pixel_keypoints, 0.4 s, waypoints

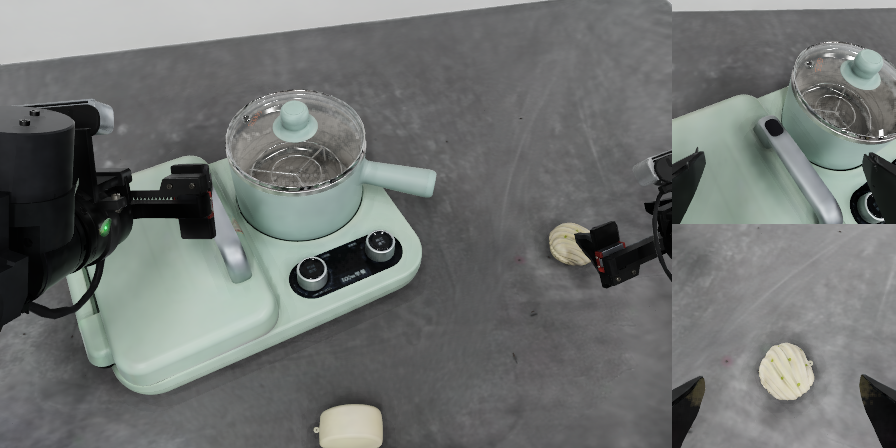R 305 1 648, -29 -10 95, 91 -34 24, 92. L -163 -35 542, 20 -32 93, 98 0 -21, 92. Camera 620, 0 -61 -79

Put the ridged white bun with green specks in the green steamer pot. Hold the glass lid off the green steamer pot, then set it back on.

R849468586738553558802488574 L379290603485360589385312592
